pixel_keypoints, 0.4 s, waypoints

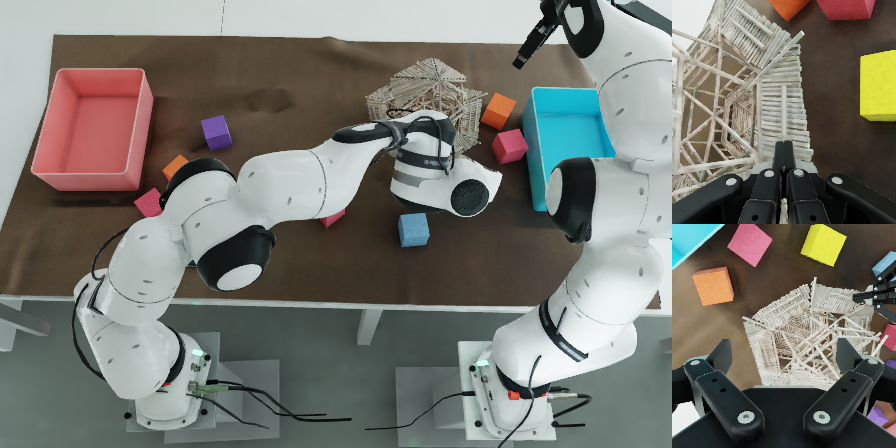R 406 -360 1091, -23 47 85, -60 63 -50, 88. L 265 -157 1213, 9 -32 94, 48 84 24, 3. Camera 1197, 1 -39 -92

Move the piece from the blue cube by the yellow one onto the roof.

R720183500 L616412486611398486607389487
